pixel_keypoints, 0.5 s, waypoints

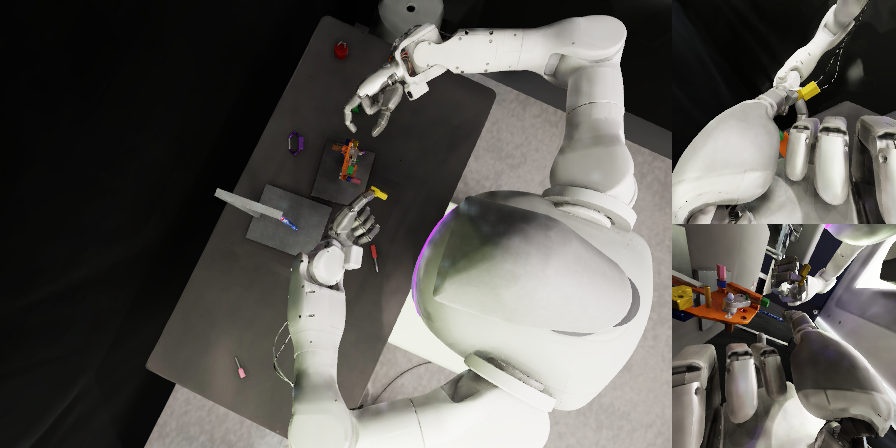R 70 -224 870, -18 95 24, 85 27 -45, 42, tips -56 -61 201, -53 -112 201, -29 -70 100, -9 -76 95, 8 -85 85. L 83 -74 831, 63 -68 -37, 38 -15 91, 1, tips -39 92 187, -39 98 186, -23 78 97, -4 79 90, 17 85 83. Camera 1089, 0 -9 -100

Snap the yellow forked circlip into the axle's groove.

R558291509538364453557357438t500500500 L503505500538451496536452504t500500500i500500500m500500500
